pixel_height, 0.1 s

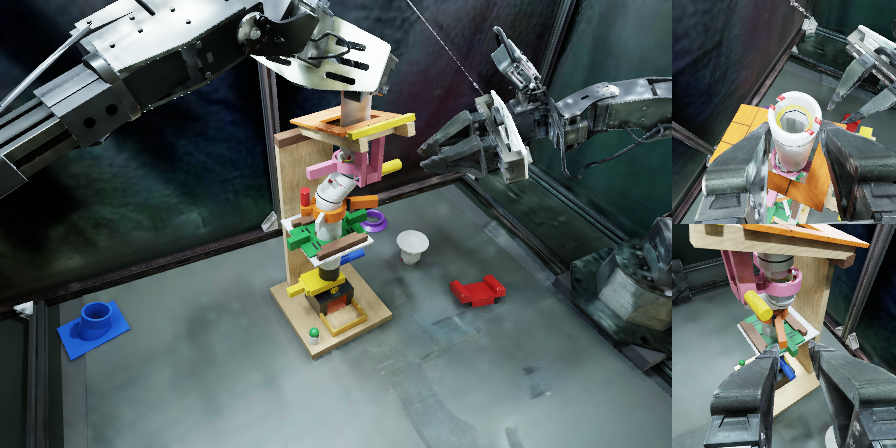R 125 345 512, -95 31 -1, -1 0 100, 22. L 26 234 503, 47 53 70, 83 -1 -55, 35. Camera 633, 1 67 74, 100 -1 0

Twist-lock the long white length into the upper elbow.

R428157289500500500501 L354081396500500501465
